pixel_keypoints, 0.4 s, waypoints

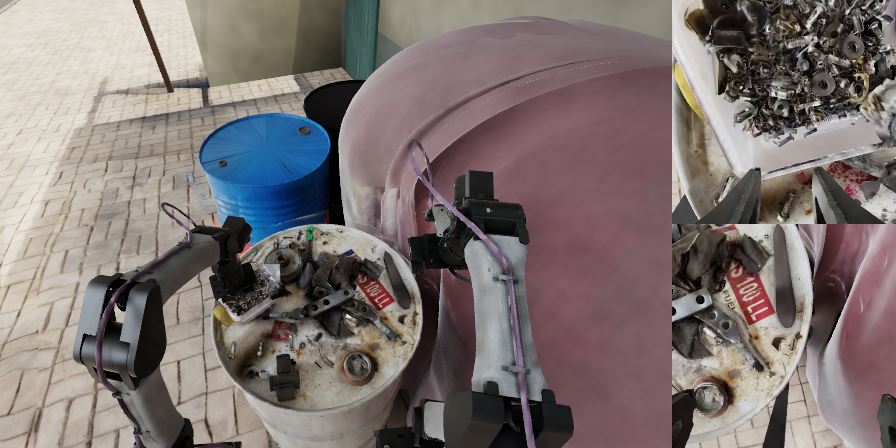R 207 73 671, -4 31 95, 100 -6 6, 90. L -246 188 844, 0 63 77, 90 -33 28, 26. Camera 834, -2 -70 -72

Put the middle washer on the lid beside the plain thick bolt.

R623532500573556500626550500 L401548545421579541403594533
